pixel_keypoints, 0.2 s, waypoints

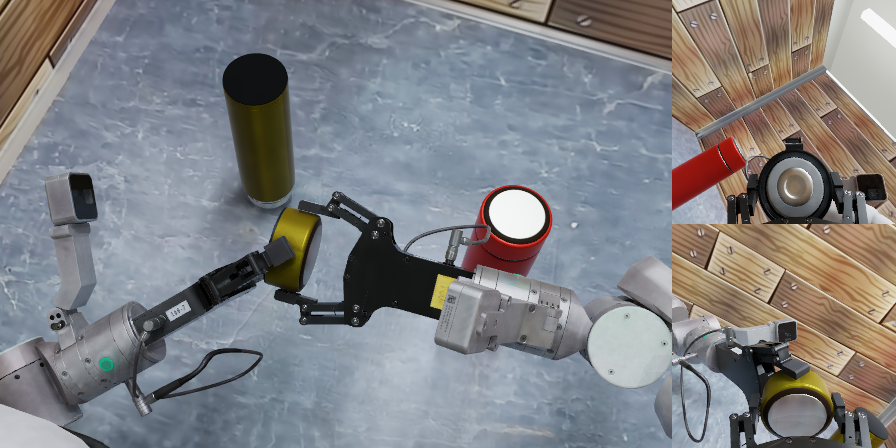R -25 24 658, -96 -25 15, 25 -97 -4, 68. L -42 23 663, 86 -49 -13, -14 1 -99, 68. Camera 865, 1 -47 -88

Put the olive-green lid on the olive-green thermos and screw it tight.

R613603500463585499477502501 L328644500444543532454540470
